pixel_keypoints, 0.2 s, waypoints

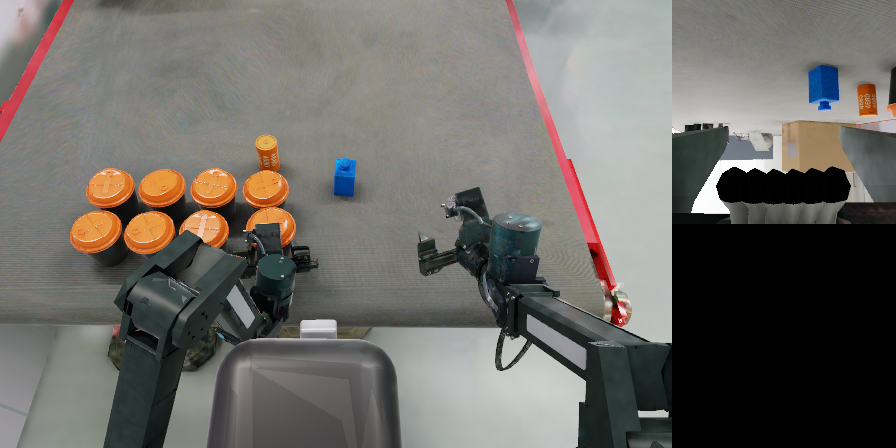R 190 12 818, -31 -40 87, -94 28 -20, 87. L -125 36 926, -10 -58 81, -99 6 -8, 67. Camera 842, 2 -55 -84

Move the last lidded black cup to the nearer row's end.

R648557500635495501580523498 L429596519407539515445532518
